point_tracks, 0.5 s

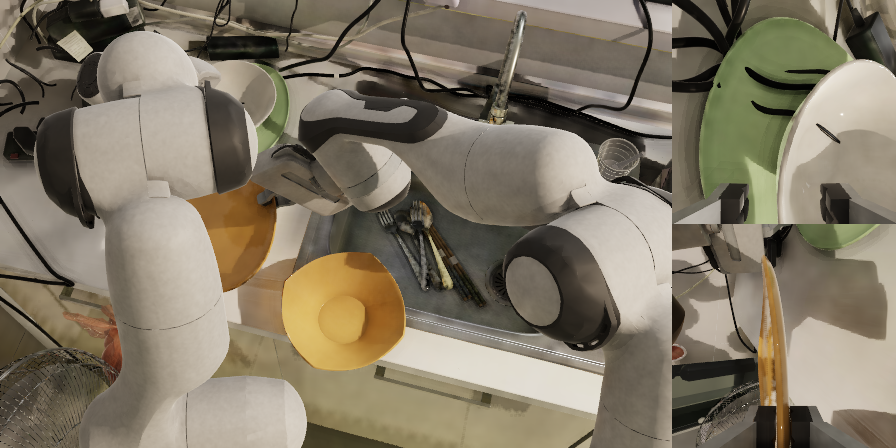R -106 -37 1216, -80 41 43, 56 27 78, 8. L -255 -187 1373, 37 11 92, 63 -76 -16, 39. Camera 1415, 0 -46 -89
0: (329.6, 167.7, 1.164)
1: (264.2, 198.1, 1.205)
2: (275.0, 203.2, 1.227)
10: (156.3, 103.5, 1.262)
11: (205.1, 107.5, 1.369)
12: (185.4, 133.3, 1.378)

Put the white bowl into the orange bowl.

0: (329.6, 167.6, 1.164)
1: (265.7, 198.7, 1.208)
2: (273.5, 202.4, 1.224)
10: (157.8, 103.9, 1.268)
11: (205.6, 107.7, 1.374)
12: (185.8, 133.3, 1.384)
